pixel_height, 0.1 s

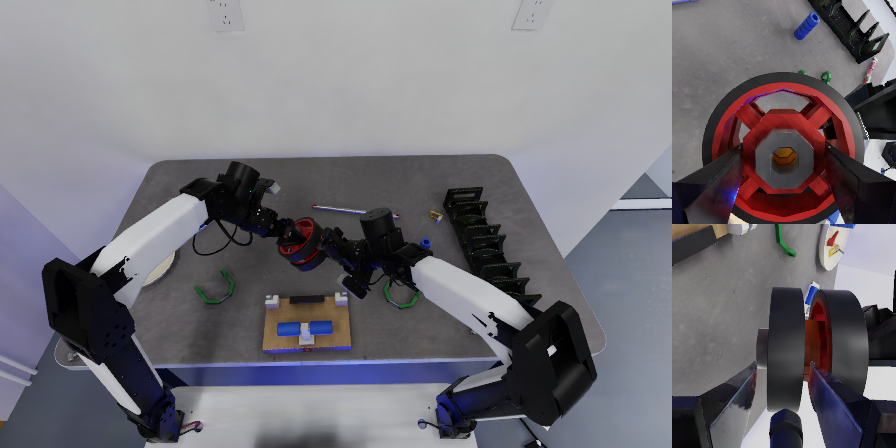R -27 618 443, -73 54 43, -56 -82 7, 37. L -93 602 466, 69 71 12, 60 -47 -64, 56. Camera 815, 0 76 64, 100 0 0

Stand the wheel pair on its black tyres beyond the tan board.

R324249198500501500495 L298237217500502497459
